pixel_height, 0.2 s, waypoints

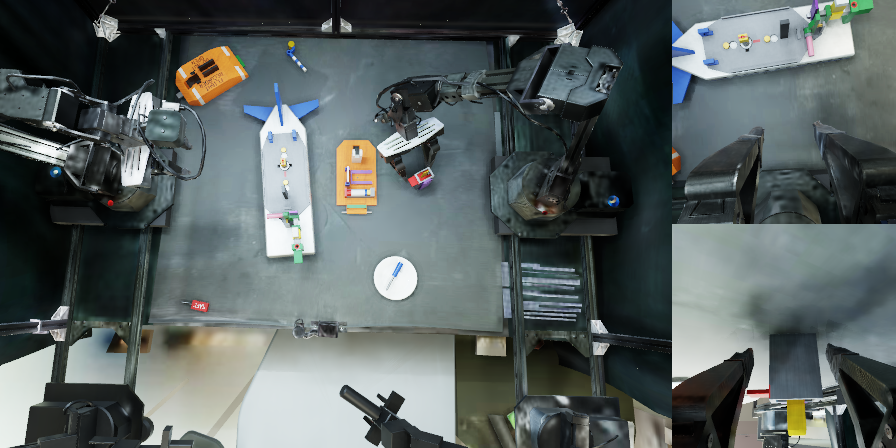R 191 937 298, 24 84 -48, 89 1 46, 57. L -273 705 248, 47 88 -1, -4 1 -100, 39. Camera 963, 0 98 18, 100 0 0

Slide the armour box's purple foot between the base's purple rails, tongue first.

R419174021498500497501 L185159258500500500501
